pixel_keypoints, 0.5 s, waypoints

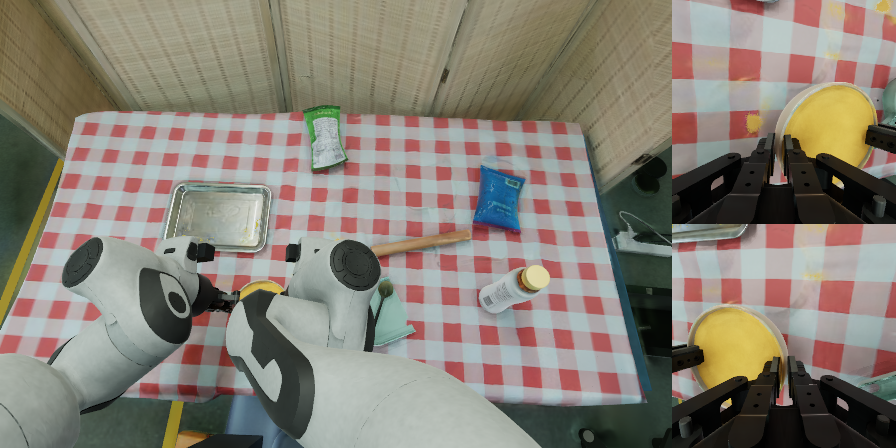R -89 164 765, -35 35 87, 94 13 32, 7. L -207 165 769, 34 36 87, 94 -13 -31, 8. Camera 878, 1 -37 -93

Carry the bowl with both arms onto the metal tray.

R423474591408505581418507577 L317473589362506580355508576
